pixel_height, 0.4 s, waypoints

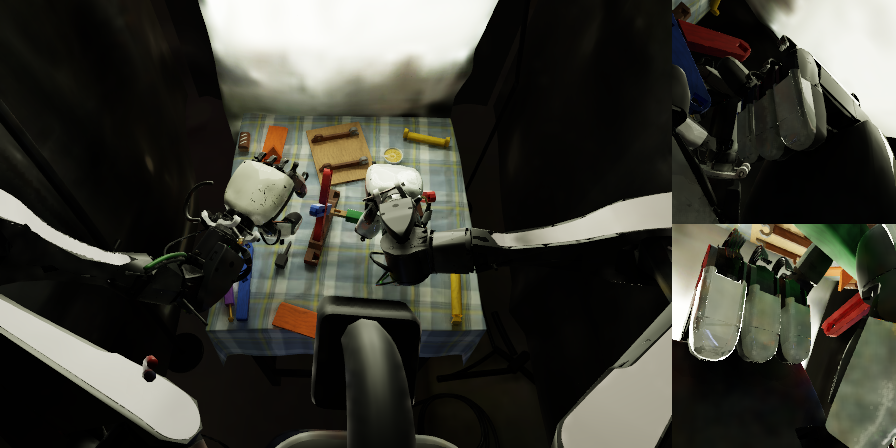R 60 678 407, -69 70 19, -27 0 -96, 19, tips 45 94 66, 46 49 71, 24 75 6, 38 73 -9, 50 73 -26. L -60 637 408, 79 58 18, 23 -56 79, 25, tips 38 -98 71, 39 -46 74, 23 -73 11, 38 -73 -4, 48 -73 -18. Camera 755, 1 86 50, 100 -1 0

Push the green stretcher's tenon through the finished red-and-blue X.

R366218077500500500481 L318211096500500498507t500500500i500500500
